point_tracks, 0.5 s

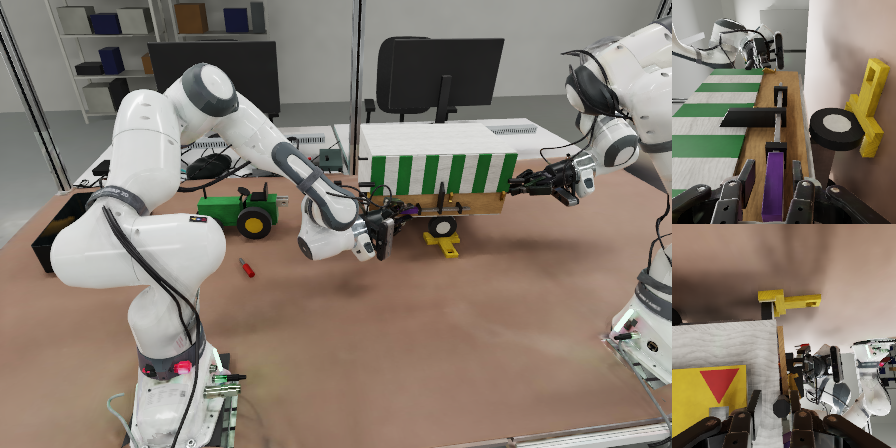R 542 -106 1194, -95 30 9, 8 50 -86, 25. L 215 -35 1162, 86 -27 44, 1 85 52, 33. Camera 723, 1 -85 -53
0: (552.2, 177.0, 1.183)
1: (509.6, 186.2, 1.214)
2: (516.5, 192.5, 1.175)
10: (375.5, 223.2, 1.109)
11: (407.4, 219.9, 1.176)
12: (409.0, 204.3, 1.148)

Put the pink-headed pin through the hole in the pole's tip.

0: (551.9, 177.9, 1.181)
1: (509.3, 187.0, 1.211)
2: (516.2, 193.4, 1.172)
10: (375.9, 222.6, 1.110)
11: (407.8, 219.0, 1.177)
12: (409.2, 203.4, 1.149)
